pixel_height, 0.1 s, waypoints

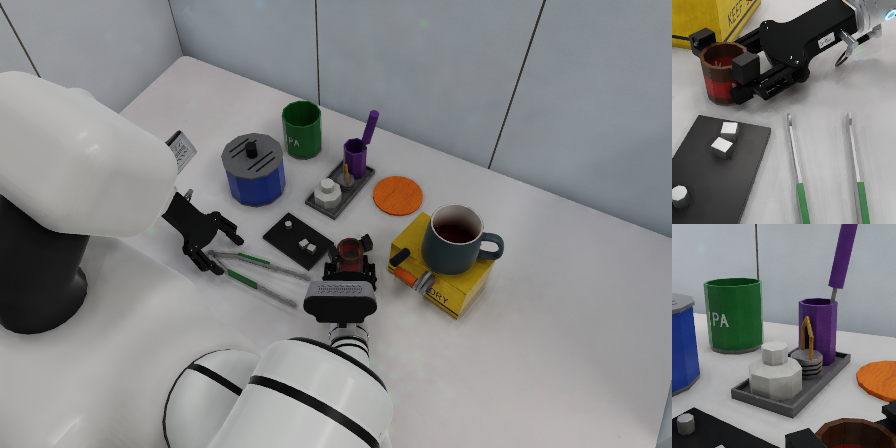R 23 817 511, 3 33 94, 100 0 -3, 47. L -192 800 519, 64 71 -29, -42 0 -91, 62. Camera 835, 0 81 59, 100 0 0

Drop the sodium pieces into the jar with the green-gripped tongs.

R350263018499500500454 L243264020501501499501
